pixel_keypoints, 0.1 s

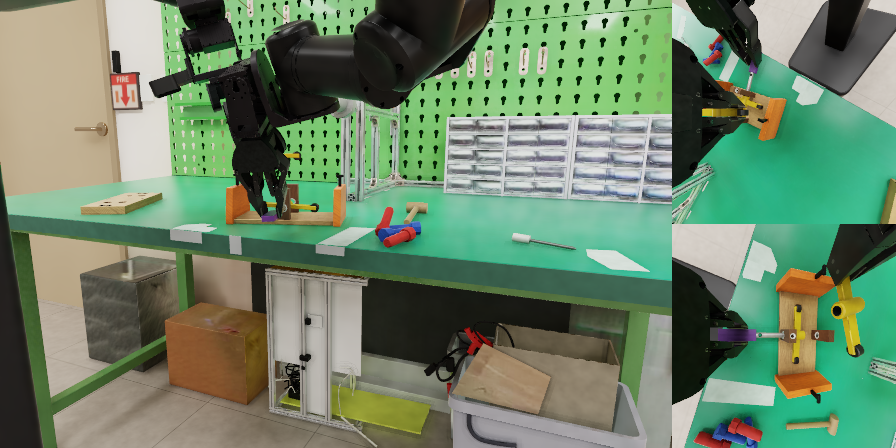R -112 -27 786, 10 83 55, 99 -4 -12, 22. L -178 -143 898, 25 94 23, -21 -18 96, 14. Camera 172, 0 -98 -19

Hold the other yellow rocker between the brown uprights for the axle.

R423381500430477498442476502 L401312511418401500417401514
